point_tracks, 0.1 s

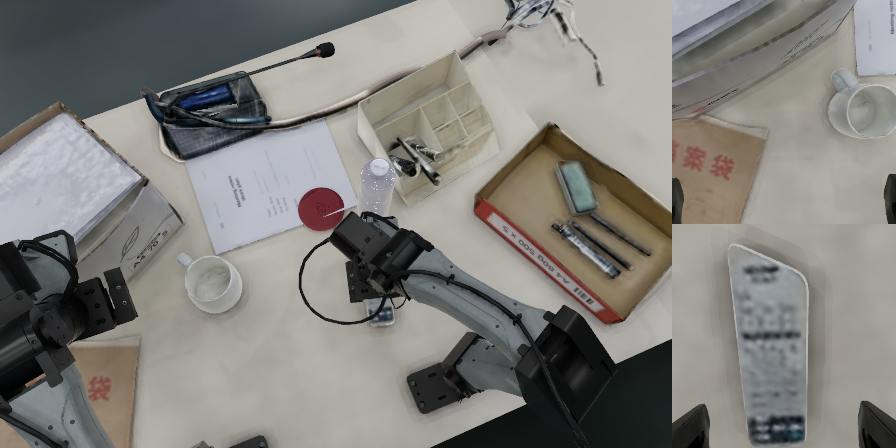R 79 99 1021, 0 19 98, 99 -12 2, 75. L -333 103 784, -12 -8 99, 94 -32 9, 98. Camera 1082, 0 -32 -95
0: (387.9, 274.0, 0.903)
1: (354.5, 284.4, 1.020)
2: (409.1, 277.8, 1.022)
10: (54.3, 323.9, 0.666)
11: (129.0, 286.7, 0.790)
12: (41.7, 315.9, 0.779)

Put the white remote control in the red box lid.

0: (387.6, 274.5, 0.905)
1: (354.2, 285.2, 1.022)
2: (409.2, 278.5, 1.024)
10: (54.3, 323.8, 0.666)
11: (129.0, 286.7, 0.790)
12: (41.8, 316.0, 0.779)
